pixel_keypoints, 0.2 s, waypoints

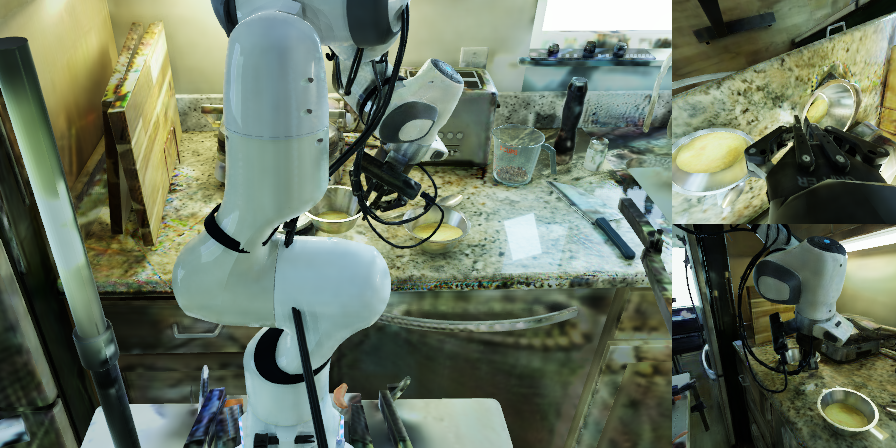R 55 -24 1278, -38 68 63, -86 -51 3, 10. Camera 804, 0 -82 -57

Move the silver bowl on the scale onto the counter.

R570432491547500492539493492
